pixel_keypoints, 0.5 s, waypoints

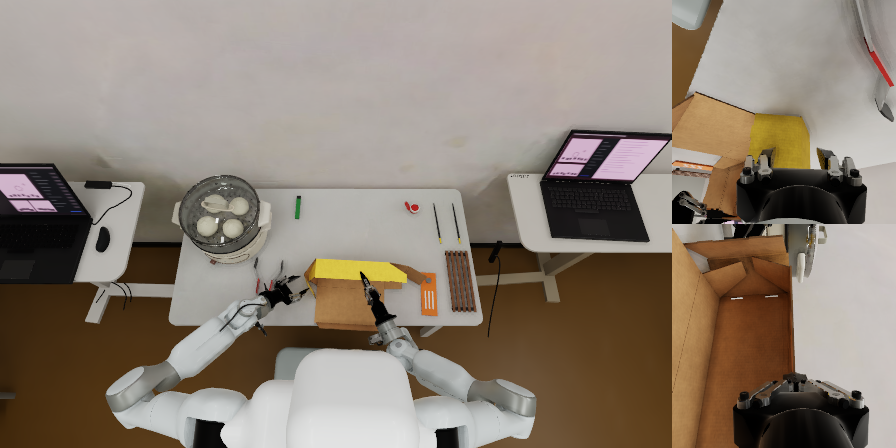R 91 178 1318, -40 -83 39, 0 -43 -90, 2. L -125 224 1385, 62 -21 75, -63 -71 31, 59. Camera 1413, 0 -43 -90

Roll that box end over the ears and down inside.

R538621500523577496523575504 L445608500457574503473599506
